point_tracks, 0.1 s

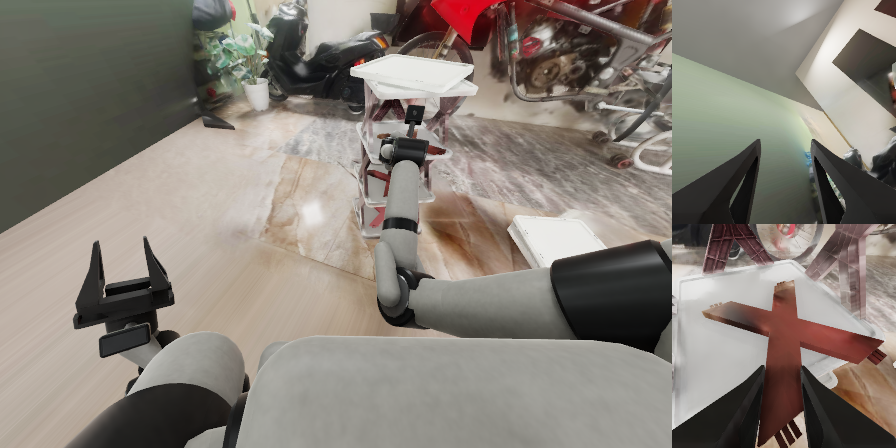R 215 -223 679, 31 -33 89, 95 21 -25, 32. L -298 32 314, 5 -98 -19, 77 -9 64, 46. Base. Camera 733, -1 -70 -71
0: (406.3, 151.8, 0.572)
1: (398.6, 148.9, 0.685)
2: (416.3, 151.2, 0.672)
10: (133.1, 324.2, 0.337)
11: (152.8, 243.7, 0.335)
12: (88.0, 250.8, 0.293)
base: (0.000, 0.000, 0.000)

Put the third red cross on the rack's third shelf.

0: (404.9, 149.2, 0.584)
1: (402.4, 147.3, 0.694)
2: (409.0, 148.2, 0.689)
10: (133.1, 324.2, 0.337)
11: (152.9, 243.7, 0.335)
12: (87.8, 250.8, 0.293)
